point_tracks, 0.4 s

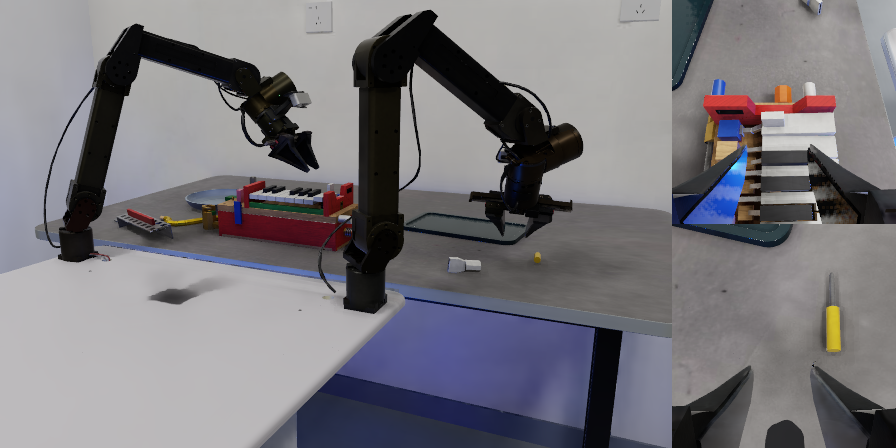R 328 13 1103, 11 67 73, 96 13 -26, 37. L -58 -122 1272, 63 76 -14, -43 20 -88, 40. Camera 371, -1 -97 -26
0: (522.8, 184.3, 1.015)
1: (498.9, 229.3, 1.111)
2: (531.2, 233.4, 1.096)
10: (273.4, 124.4, 1.289)
11: (301.8, 167.9, 1.246)
12: (315.1, 164.7, 1.298)

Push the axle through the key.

0: (538.6, 191.5, 1.004)
1: (513.9, 231.9, 1.106)
2: (547.4, 234.7, 1.092)
10: (277.8, 124.3, 1.288)
11: (306.7, 168.1, 1.246)
12: (319.7, 164.6, 1.299)
